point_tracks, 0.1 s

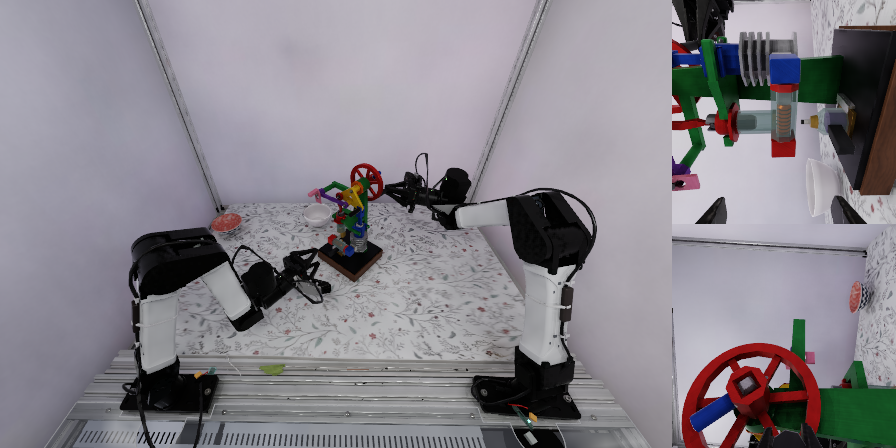R 162 -108 752, -96 -22 17, -5 73 68, 15. L -63 103 724, 67 -48 57, 1 77 64, 57. Camera 666, -2 -77 -64
0: (427.5, 197.1, 0.731)
1: (389.1, 184.7, 0.740)
2: (386.9, 193.9, 0.764)
10: (283.4, 282.9, 0.656)
11: (315.9, 266.8, 0.749)
12: (314.3, 249.2, 0.700)

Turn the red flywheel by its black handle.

0: (430.2, 195.3, 0.718)
1: (390.7, 184.4, 0.731)
2: (389.3, 189.8, 0.744)
